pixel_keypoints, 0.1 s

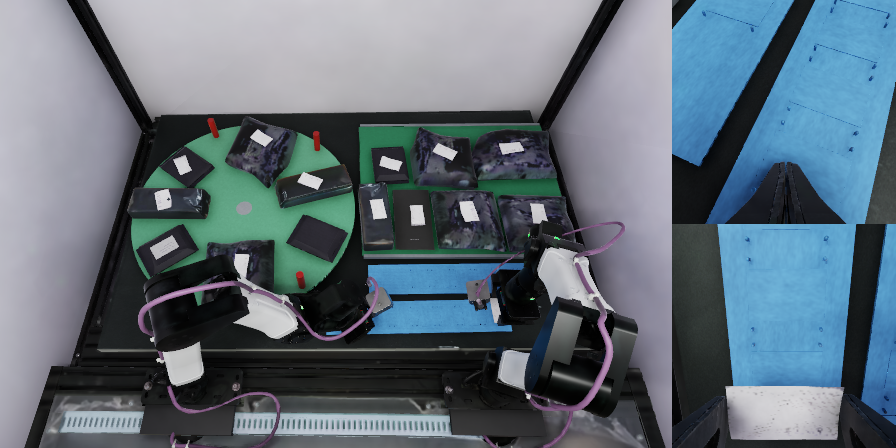R 351 181 950, -12 52 85, -2 -85 52, 56. L 84 198 982, 69 9 72, 39 80 -47, 0. Camera 965, -2 -51 -86

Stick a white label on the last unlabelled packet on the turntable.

R691590496668648499660601495 L499641503536643506533631506
